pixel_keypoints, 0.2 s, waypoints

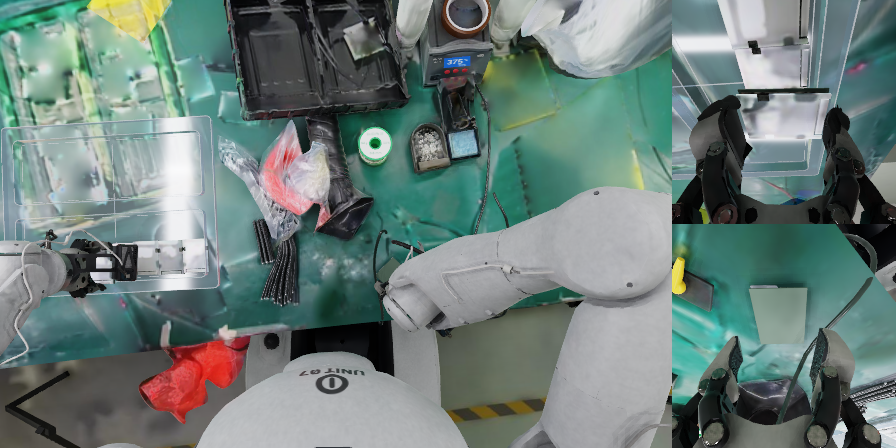R 131 115 924, 2 3 100, -71 70 -1, 68. L -486 88 915, 2 3 100, 0 100 -3, 70. Camera 977, -2 -3 -100

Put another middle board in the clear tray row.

R571591500579558500547606500 L219566503257578503256543502
